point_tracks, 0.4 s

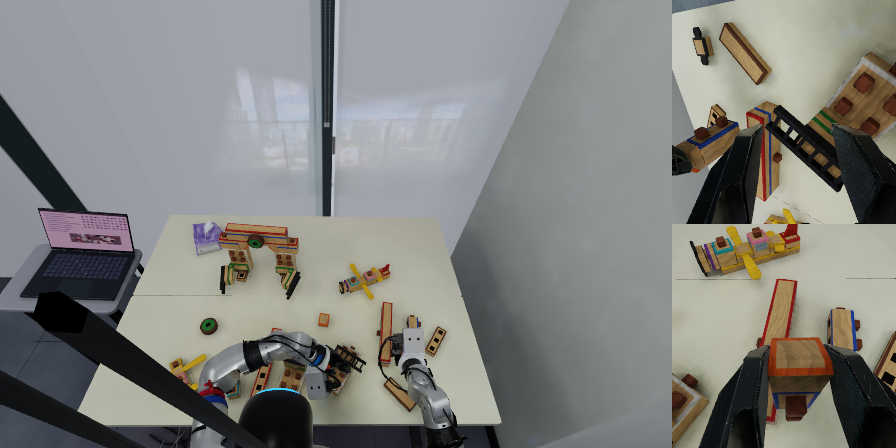R 178 313 876, -4 -28 96, 100 0 4, 31. L 12 376 828, 56 60 58, -83 31 47, 42. Camera 1000, 2 -68 -73
0: (414.0, 371.8, 0.761)
1: (392.6, 339.9, 0.875)
2: (411.3, 339.6, 0.877)
10: (312.5, 353.8, 0.759)
11: (330.7, 372.3, 0.843)
12: (350.8, 369.9, 0.814)

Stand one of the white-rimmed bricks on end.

0: (414.0, 371.8, 0.761)
1: (398.3, 339.8, 0.876)
2: (405.6, 339.7, 0.877)
10: (321.2, 359.7, 0.766)
11: (328.2, 371.9, 0.865)
12: (349.5, 377.3, 0.836)
